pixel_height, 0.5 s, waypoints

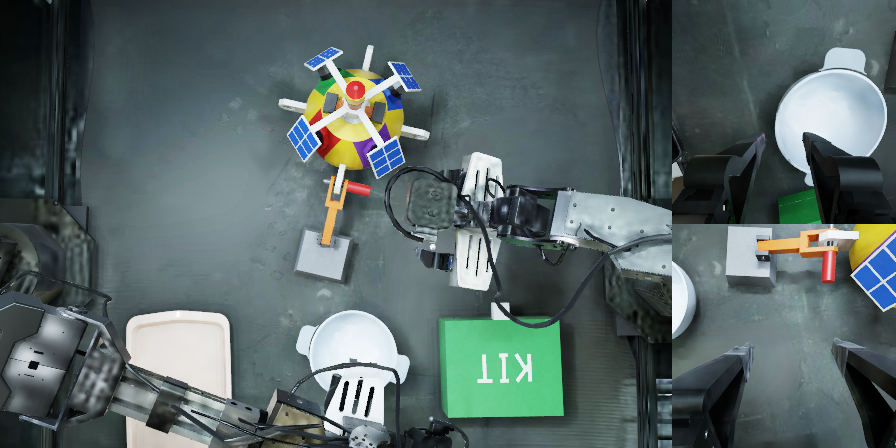R 101 773 59, -54 84 5, 14 4 99, 59. L 0 823 -166, 0 99 10, 21 -10 97, 32. Camera 907, -1 100 8, 100 1 0

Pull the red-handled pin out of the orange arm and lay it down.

R403237123504490513492 L297332171471509499501
